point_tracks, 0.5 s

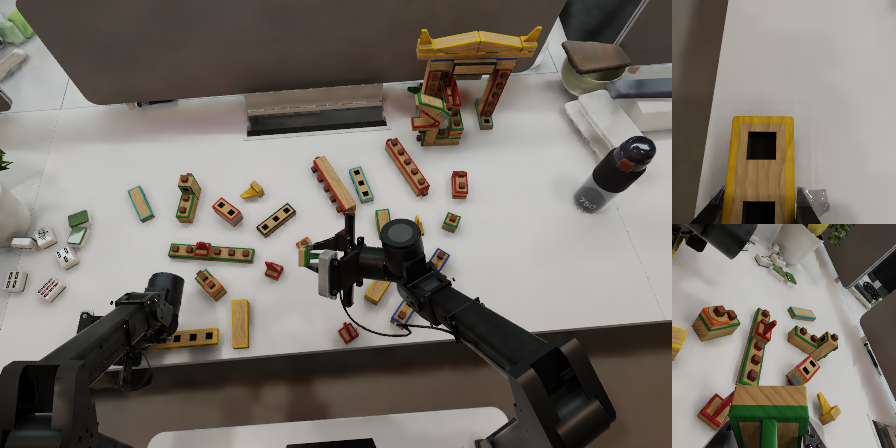R -47 58 790, -94 -8 33, 1 -98 -20, 31. L -444 243 868, -74 37 56, -8 -88 47, 31. Camera 903, -2 -46 -89
0: (373.7, 263.0, 0.750)
1: (310.1, 269.0, 0.796)
2: (310.1, 242.1, 0.785)
10: (144.0, 331.2, 0.800)
11: (116.8, 332.3, 0.880)
12: (112.9, 358.2, 0.856)

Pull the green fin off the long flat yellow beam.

0: (373.7, 263.0, 0.750)
1: (310.1, 266.1, 0.794)
2: (310.1, 245.2, 0.786)
10: (146.5, 332.0, 0.808)
11: (118.9, 335.4, 0.886)
12: (116.1, 355.3, 0.867)
